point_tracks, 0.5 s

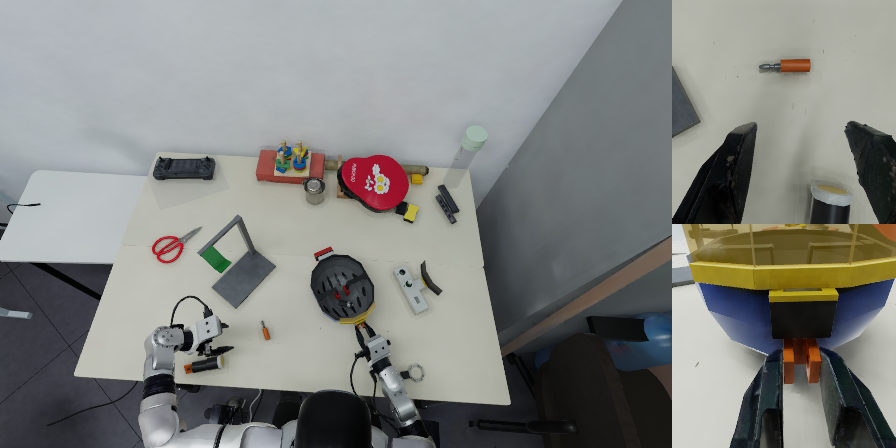R 69 287 992, -44 -71 55, 90 -38 24, 19. L -287 299 932, 65 19 73, 32 81 -49, 54. Camera 1061, 2 -49 -87
0: (382.6, 365.9, 0.926)
1: (354.4, 329.4, 0.988)
2: (366.6, 323.2, 0.997)
10: (182.9, 339.7, 0.844)
11: (229.5, 351.0, 0.914)
12: (224.8, 324.0, 0.950)

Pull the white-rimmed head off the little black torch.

0: (382.6, 365.9, 0.926)
1: (356.0, 328.5, 0.989)
2: (365.0, 324.0, 0.996)
10: (160.8, 354.6, 0.834)
11: (202.3, 369.6, 0.915)
12: (199.5, 340.6, 0.951)
